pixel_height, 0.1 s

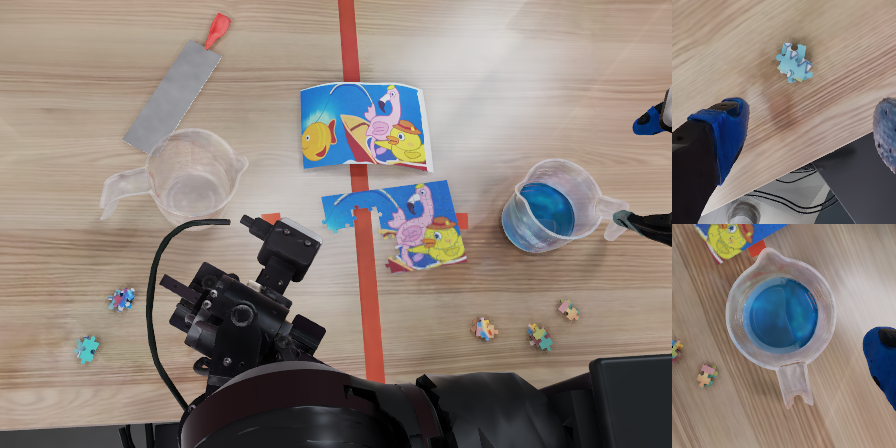R 394 655 293, -54 82 18, 32 1 95, 92. L 50 767 156, 11 97 21, 89 0 -46, 55. Camera 853, 16 93 32, 99 -17 0

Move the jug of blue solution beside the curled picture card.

R631171197500500500500 L252323083498500502499
